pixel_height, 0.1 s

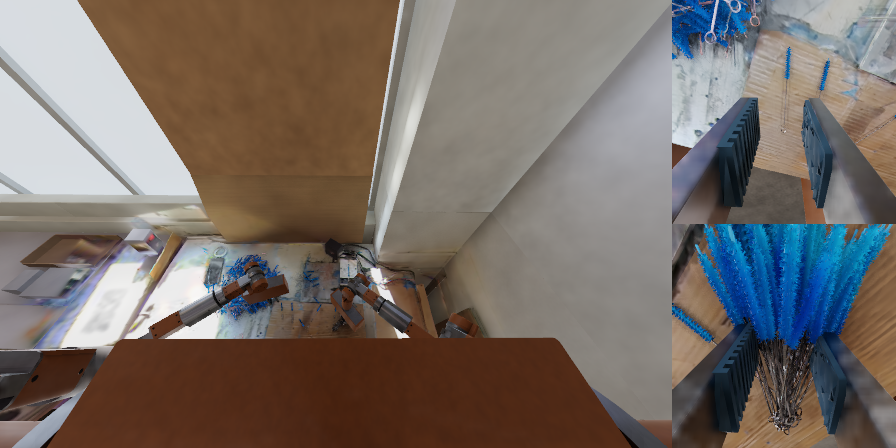R 38 933 251, 0 100 1, 63 0 -77, 28. L -279 841 300, 0 100 0, 95 0 31, 23. Base. Camera 985, 0 75 66, 100 1 0

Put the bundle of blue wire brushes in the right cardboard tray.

R346318053500500500472 L274300144500500500499 B500500500
